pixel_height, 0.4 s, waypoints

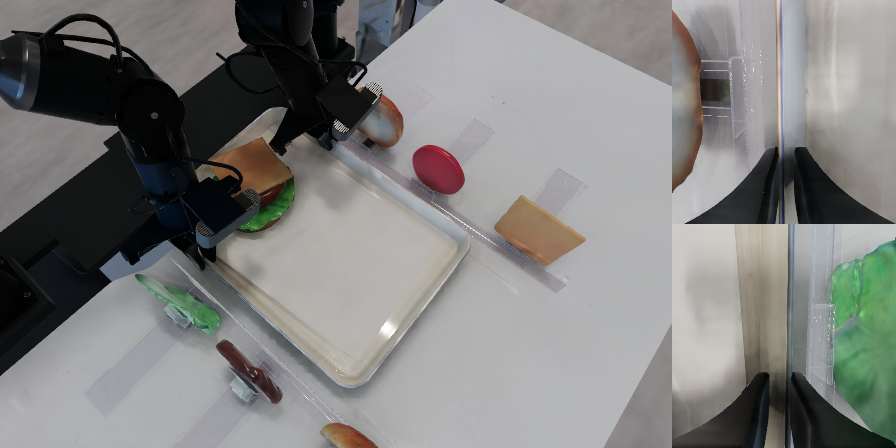R -178 507 217, 3 95 -30, -63 -22 -74, 9. L -20 505 400, 21 98 5, -64 18 -75, 8. Camera 544, -1 89 46, 100 2 0

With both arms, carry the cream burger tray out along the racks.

R204260026499500501491 L328145028500501500492
